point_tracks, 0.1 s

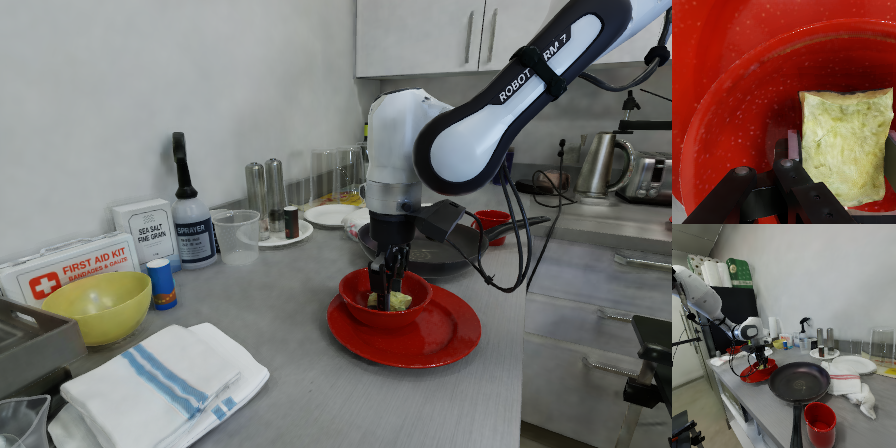R 95 132 601, 2 95 31, -51 27 -81, 46. Camera 363, -1 -95 -32
0: (391.5, 234.8, 0.564)
1: (396.1, 290.5, 0.628)
2: (381.9, 307.3, 0.575)

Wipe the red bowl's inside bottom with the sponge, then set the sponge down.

0: (386.2, 240.8, 0.574)
1: (387.2, 299.2, 0.624)
2: (381.5, 306.1, 0.603)
